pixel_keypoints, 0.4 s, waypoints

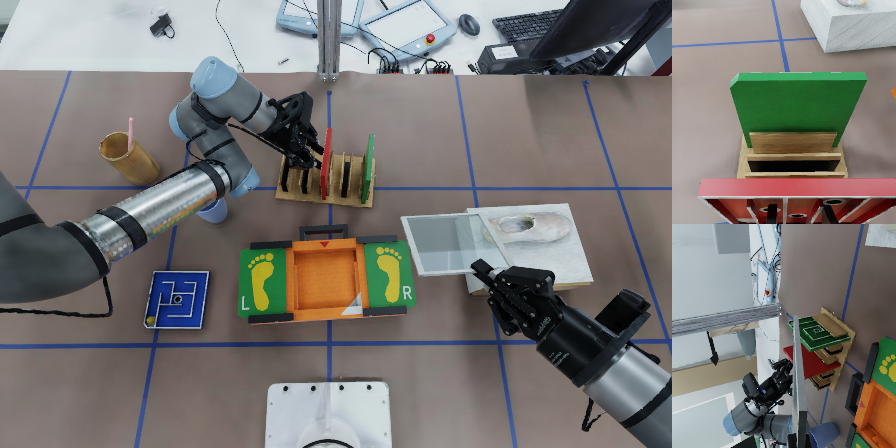R 215 67 496, -55 -57 61, 1 73 68, 6. L -38 -162 825, 62 34 71, -11 93 -35, 37. Camera 820, 2 -35 -94

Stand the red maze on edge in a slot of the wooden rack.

R722660500646561504643574496 L409277273455354294460315304
